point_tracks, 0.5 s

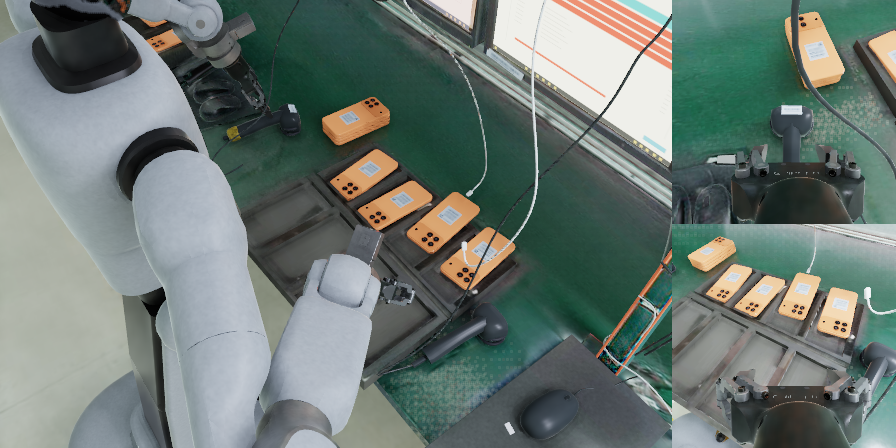R 82 101 1117, 27 5 96, 90 33 -27, 96. L -166 -285 1524, 40 48 78, 30 73 -61, 66. Camera 1063, 0 -64 -77
0: (366.9, 283.6, 1.002)
1: (352.3, 269.5, 1.133)
2: (412.4, 292.3, 1.102)
10: (241.9, 73.7, 1.431)
11: (271.8, 117.9, 1.498)
12: (263.4, 95.9, 1.551)

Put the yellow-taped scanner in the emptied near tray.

0: (366.9, 283.6, 1.002)
1: (352.3, 269.4, 1.133)
2: (412.6, 292.4, 1.101)
10: (243.7, 86.8, 1.458)
11: (272.9, 129.9, 1.524)
12: (265.0, 108.2, 1.577)
